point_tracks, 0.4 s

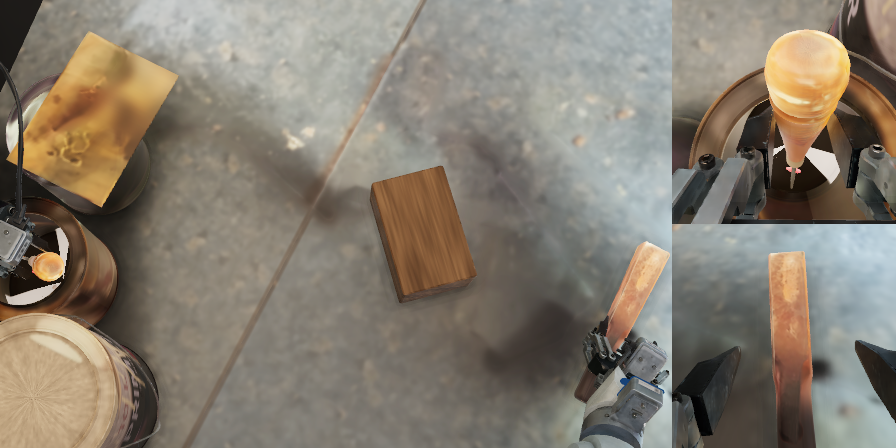R 436 160 1243, 38 -48 79, 87 48 -13, 76. L -393 55 1128, 39 40 83, -42 88 -23, 32. Camera 1329, 0 -25 -97
0: (620.7, 383.4, 1.148)
1: (600.5, 316.3, 1.249)
2: (659.6, 348.2, 1.237)
10: (-22.1, 229.3, 1.028)
11: (34.3, 282.1, 1.122)
12: (53.4, 247.8, 1.134)

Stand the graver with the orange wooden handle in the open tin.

0: (620.6, 383.5, 1.148)
1: (600.1, 316.3, 1.249)
2: (659.7, 348.5, 1.237)
10: (-20.9, 233.0, 1.058)
11: (39.0, 274.3, 1.155)
12: (46.2, 261.4, 1.160)
